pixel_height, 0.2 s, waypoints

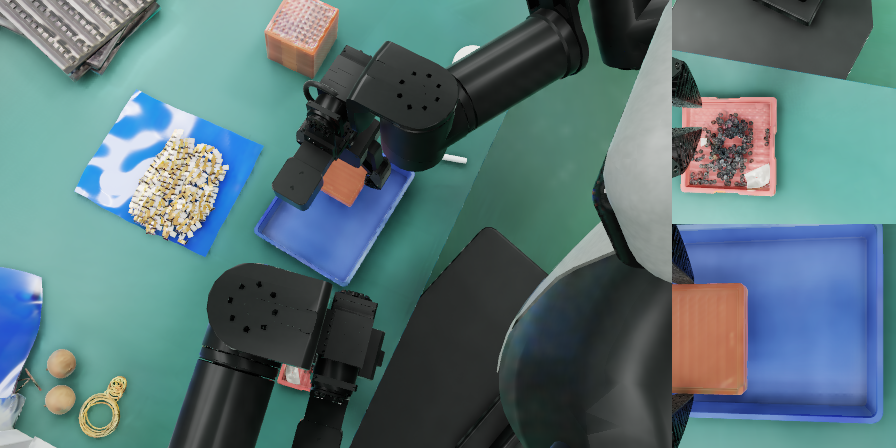R 10 917 325, 0 100 0, -85 0 52, 80. L 9 885 53, 0 100 0, -96 0 27, 14. Camera 956, 0 97 25, 100 0 0

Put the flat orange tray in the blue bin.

R343172020500500500458 L348360055500500500499
